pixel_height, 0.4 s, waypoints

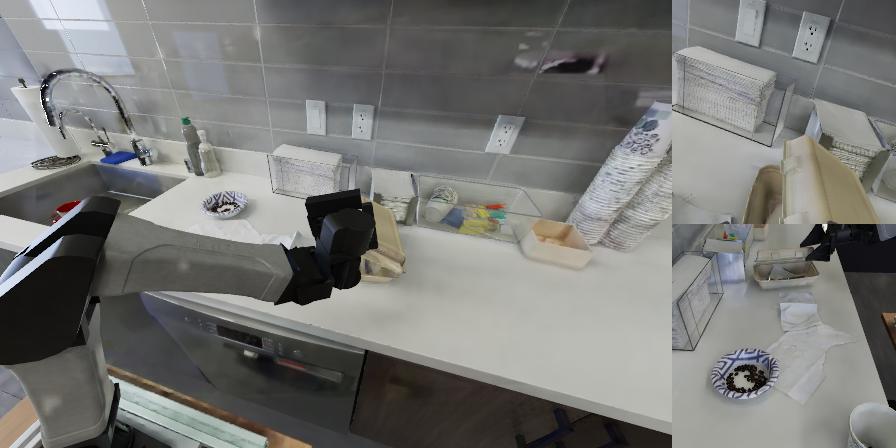R 37 348 434, 4 9 100, 97 -23 -2, 74. Camera 482, 2 61 80, 100 -3 0

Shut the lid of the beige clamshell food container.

R355230141501509499500
